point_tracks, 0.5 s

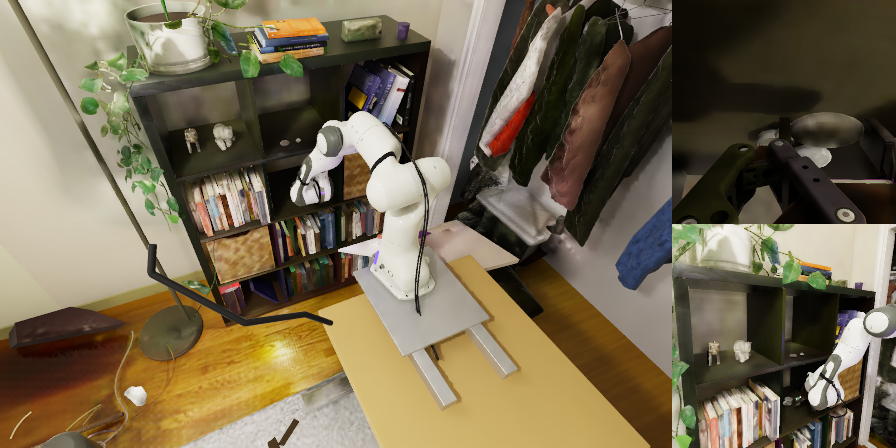R -173 -170 1831, -31 20 93, -86 34 -36, 55. Camera 1211, 0 -71 -70
0: (307.4, 183.1, 1.720)
1: (308.4, 188.1, 1.845)
2: (295.1, 192.7, 1.817)

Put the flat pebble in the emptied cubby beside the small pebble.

0: (310.1, 184.1, 1.694)
1: (307.6, 191.3, 1.812)
2: (301.5, 193.5, 1.799)
